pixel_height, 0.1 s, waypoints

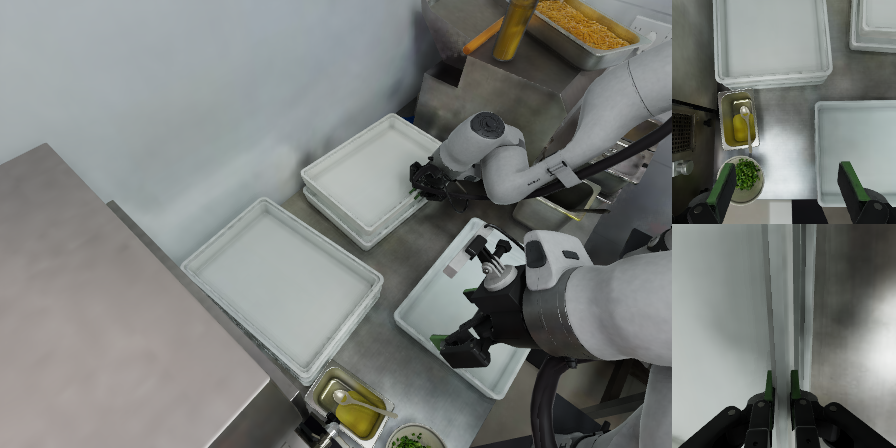R 239 798 680, -23 94 26, 64 35 -69, 16. L 175 516 192, -36 89 29, 66 2 75, 91. Camera 910, 0 82 58, 100 0 0

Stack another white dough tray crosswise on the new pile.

R418193116500500501484
